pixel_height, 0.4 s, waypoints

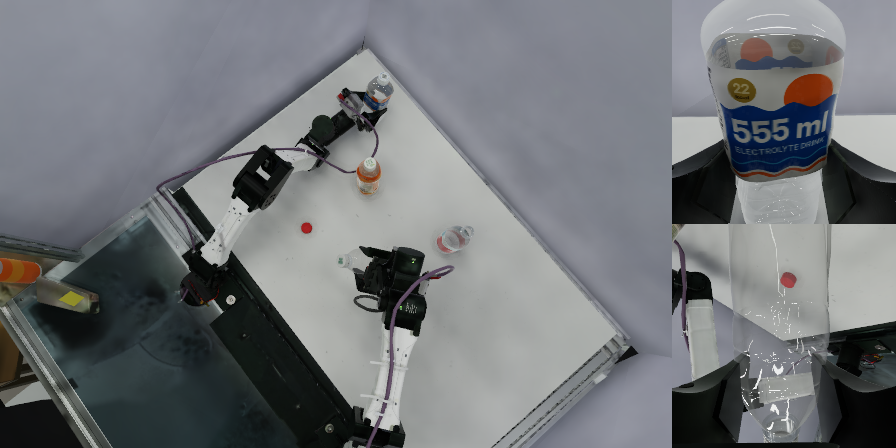R 65 1034 98, -20 88 43, -28 36 -89, 52. L 117 1164 567, 80 -17 57, 58 -4 -82, 58. Camera 1247, 0 98 18, 100 0 0

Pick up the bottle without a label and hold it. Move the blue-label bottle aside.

R363261209499499500459 L376098099509500496459
